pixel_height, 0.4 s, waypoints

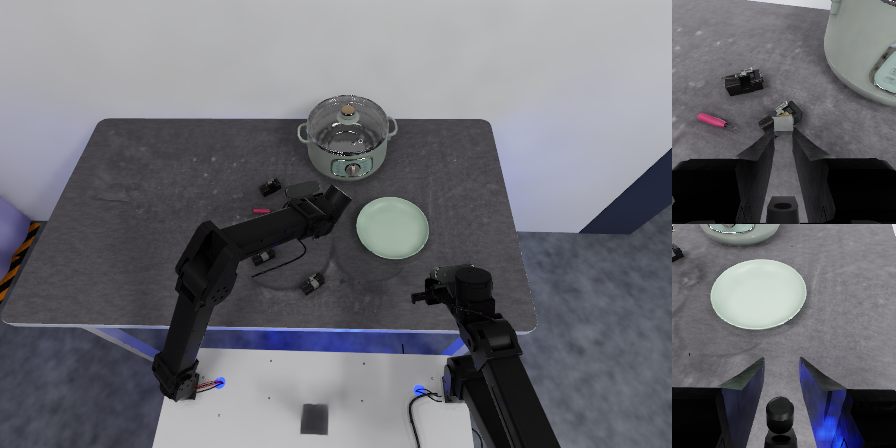R 231 801 342, -11 64 76, 99 0 14, 31. L -92 845 580, -29 60 75, 94 5 33, 16. Camera 926, 0 86 52, 100 1 0

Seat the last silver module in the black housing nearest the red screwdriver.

R439276125500500500501 L278190069508477500485
